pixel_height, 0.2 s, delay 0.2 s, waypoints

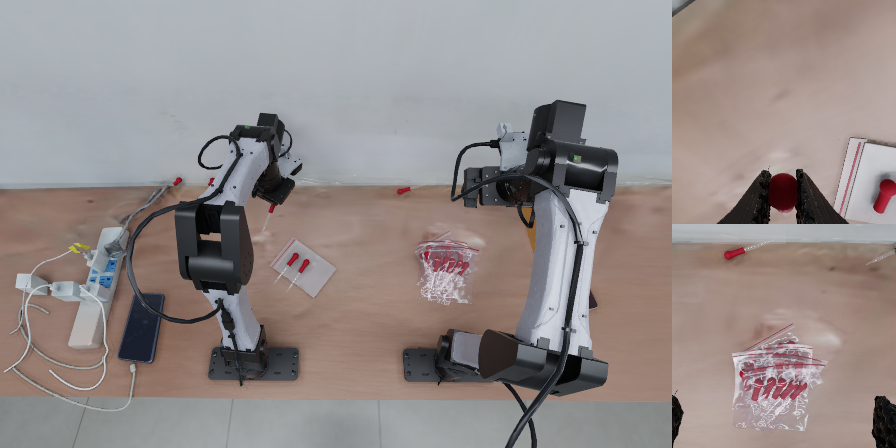R 290 557 376, -1 89 46, 100 2 0, 94. L -160 746 483, -3 99 11, 87 8 -49, 15. Camera 859, 0 88 48, 100 1 0

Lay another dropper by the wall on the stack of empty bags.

R489192302 L285227090469506512485
